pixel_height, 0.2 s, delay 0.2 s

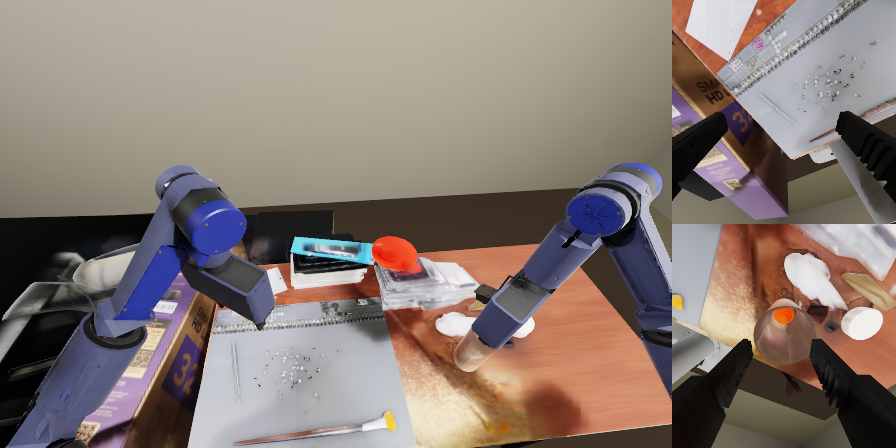R 281 497 224, 0 100 -1, 80 1 61, 44. L -168 488 251, 0 100 0, 88 0 -47, 82. Base. Camera 654, 0 72 70, 100 -1 0

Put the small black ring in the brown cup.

R495328158501500500501 B500500500
